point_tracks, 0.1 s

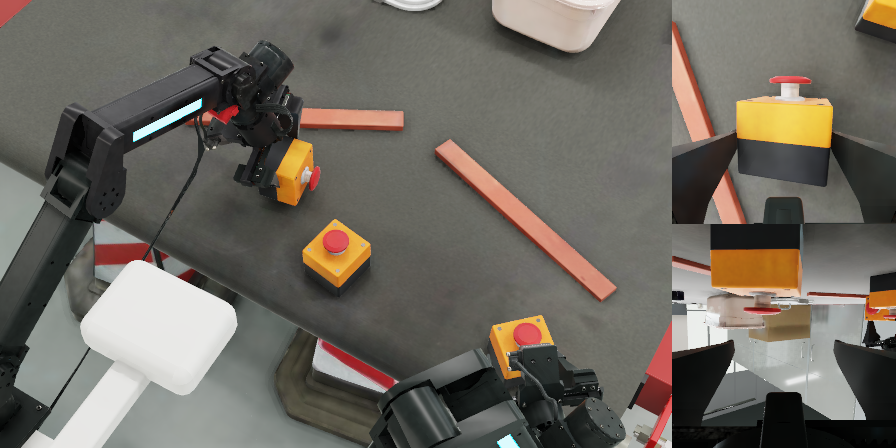R 248 183 1405, -9 -59 80, -99 10 -3, 84. L -81 -101 1637, 31 43 85, -33 88 -33, 81. Camera 1350, 0 -58 -81
0: (544.2, 428.3, 1.309)
1: (560.4, 356.8, 1.406)
2: (483.7, 365.1, 1.403)
10: (255.3, 119.7, 1.536)
11: (272.7, 187.8, 1.621)
12: (295.5, 131.5, 1.654)

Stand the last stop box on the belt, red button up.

0: (544.0, 428.5, 1.309)
1: (560.3, 356.9, 1.407)
2: (483.5, 365.2, 1.403)
10: (246.6, 118.4, 1.535)
11: (266.6, 180.5, 1.623)
12: (286.0, 137.4, 1.649)
